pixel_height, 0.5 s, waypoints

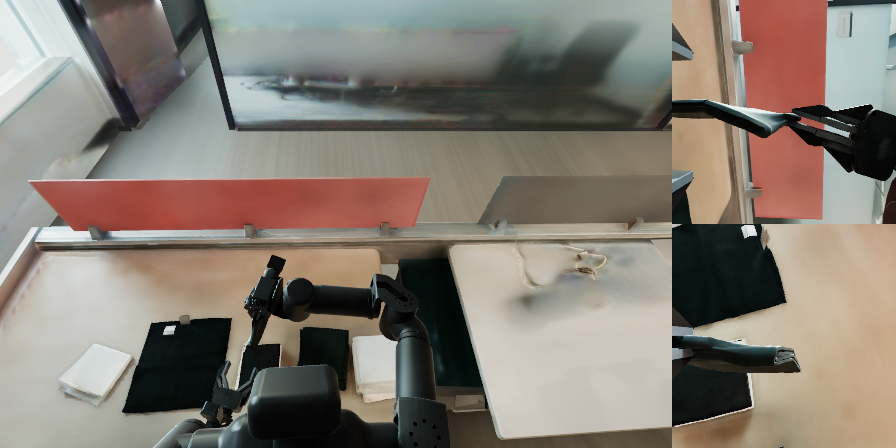R -227 989 436, -30 95 7, 93 31 -22, 9. L -266 1078 306, 23 0 97, 97 0 -23, 80. Camera 1277, 1 78 63, 100 -2 0

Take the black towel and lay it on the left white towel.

R256313290500500500491 L243366198500499500501
